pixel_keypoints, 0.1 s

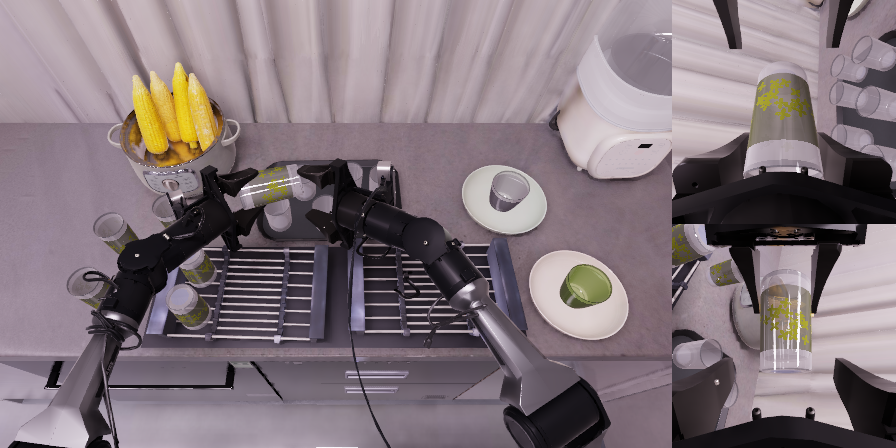R -43 -50 702, -78 -33 53, -10 -77 -63, 84. L -143 -59 727, 61 -55 57, 9 76 64, 60. Camera 859, -1 -51 -86

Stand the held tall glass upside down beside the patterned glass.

R534490497479493500470414494 L364506499423472493414425504
